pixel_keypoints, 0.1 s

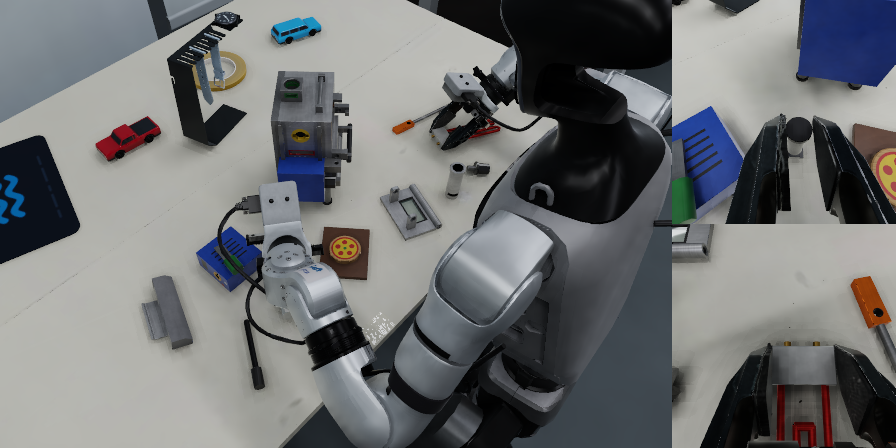R 186 -155 1004, -69 62 38, -36 -74 57, 40. L -77 1 818, -14 -37 92, 99 -13 10, 17. Camera 711, 0 -61 -79

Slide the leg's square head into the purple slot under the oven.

R657298500607376511601365489 L452550489455495489440498491
